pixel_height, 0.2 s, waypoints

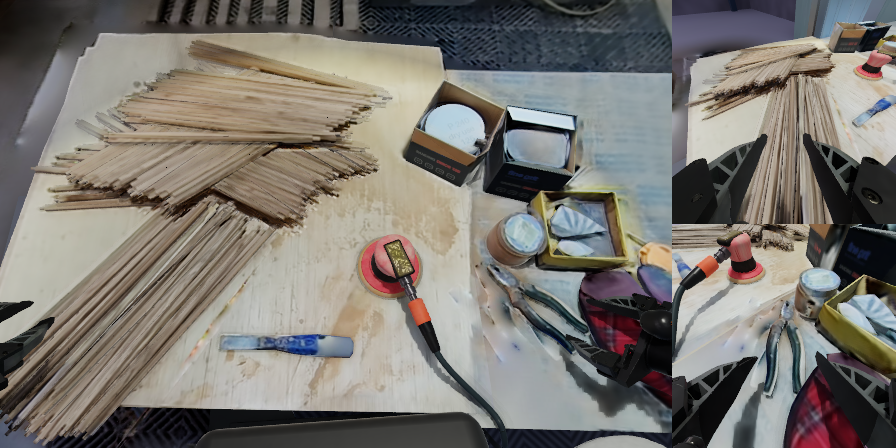R 405 727 139, -51 72 47, 68 0 74, 79. L -439 639 133, 40 64 65, 85 0 -52, 50. Camera 789, 0 92 39, 100 0 0

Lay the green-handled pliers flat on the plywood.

R576318056500500500503 L035313149500500500501
